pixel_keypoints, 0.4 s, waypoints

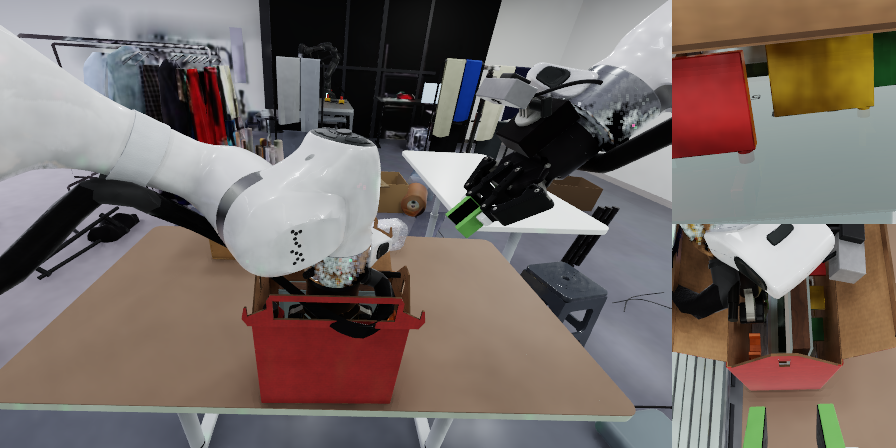R 180 -5 408, -66 66 36, -2 -49 87, 30. L -12 203 479, -5 85 52, 100 3 5, 11. Camera 532, 6 -87 -49

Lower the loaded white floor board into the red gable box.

R703401500634509495619482505 L496608499506685501480684499
